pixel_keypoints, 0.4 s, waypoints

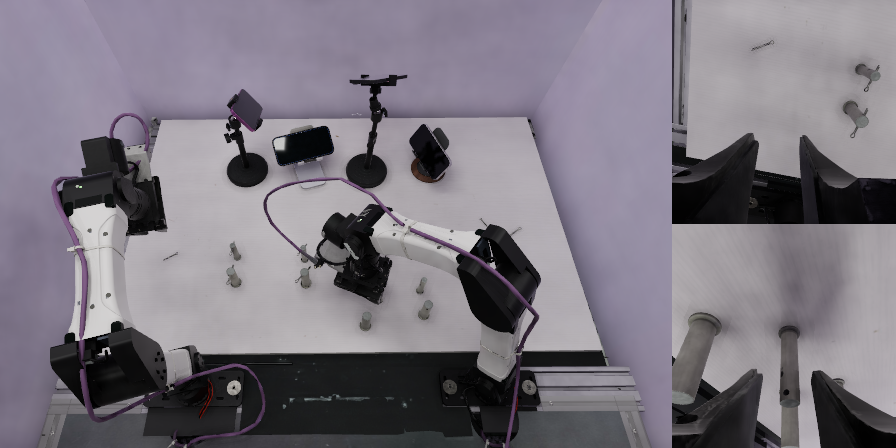R 91 148 971, 1 53 85, 37 -79 49, 36. L -360 3 863, -11 4 99, 98 -18 11, 30. Camera 960, 0 -52 -85

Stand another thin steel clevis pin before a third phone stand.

R545564500540605509542593491 L298499500333498500304506500
